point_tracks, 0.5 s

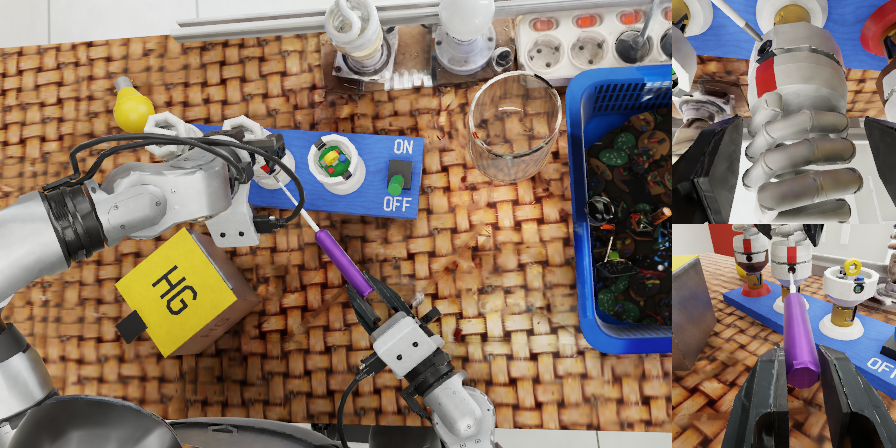R 29 69 772, -59 -73 34, 77 -63 -3, 18. L -101 -89 788, 14 -32 94, -98 5 17, 68. Camera 853, -18 -15 -97
0: (431.3, 374.3, 0.731)
1: (349.0, 297.2, 0.772)
2: (375.4, 275.7, 0.771)
10: (213.9, 172.4, 0.676)
11: (209.1, 147.9, 0.796)
12: (284.3, 142.7, 0.781)

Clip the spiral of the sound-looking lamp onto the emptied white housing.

0: (431.2, 374.5, 0.731)
1: (354.2, 293.1, 0.772)
2: (370.2, 280.1, 0.771)
10: (214.6, 171.2, 0.676)
11: (221.8, 145.5, 0.793)
12: (272.9, 141.8, 0.783)
